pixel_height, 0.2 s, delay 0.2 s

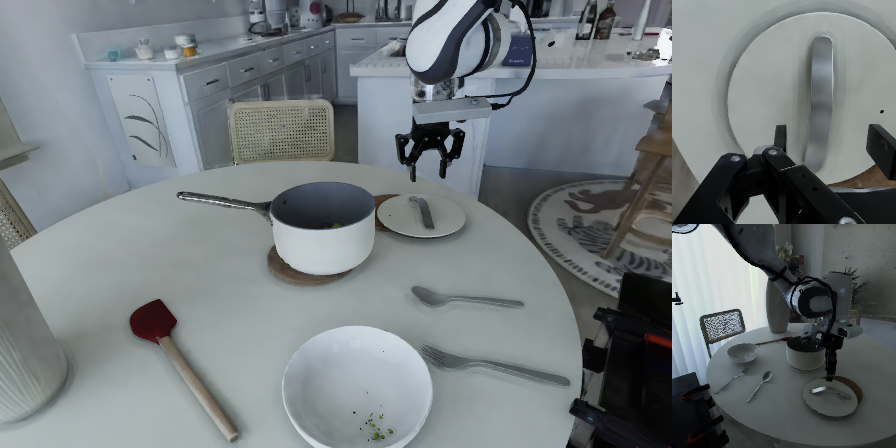R 189 334 778, 3 100 1, -99 4 -11, 58. Camera 450, -2 50 87, 100 3 0

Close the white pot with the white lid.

R423176110501499503500
